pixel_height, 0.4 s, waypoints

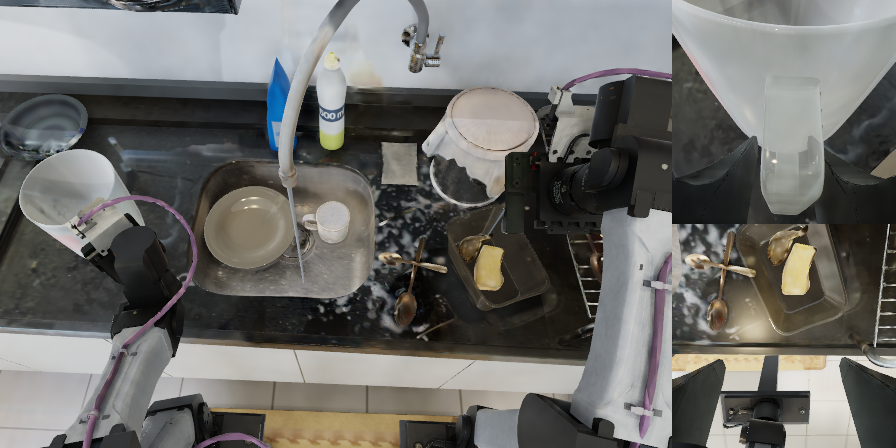R 285 543 297, 2 88 47, 100 -1 -2, 87. L -377 704 340, -72 24 65, 67 -1 74, 38. Camera 849, 1 88 48, 100 -1 0

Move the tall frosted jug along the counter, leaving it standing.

R538223306 L124251113502499506501
